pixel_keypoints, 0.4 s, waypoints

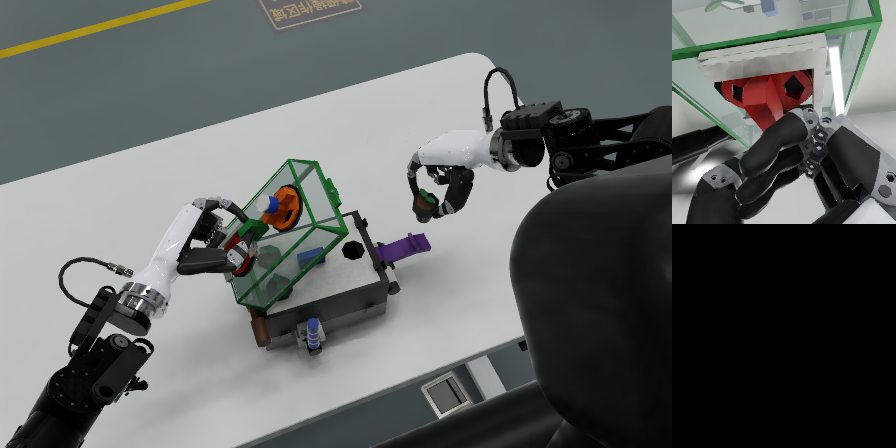R 131 -29 976, -54 74 40, -57 -68 47, 36, tips -68 110 187, -75 170 205, -73 119 151, -92 124 140, -112 129 130. L -113 5 877, 96 -25 12, -28 -87 40, 12, tips 49 119 184, 52 169 194, 53 126 143, 74 131 135, 94 134 126. Camera 968, 0 -56 -83

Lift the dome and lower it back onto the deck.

R588409505544512512536498495t500500500i500500500 L323541500412495497416516503t500500500i500500500
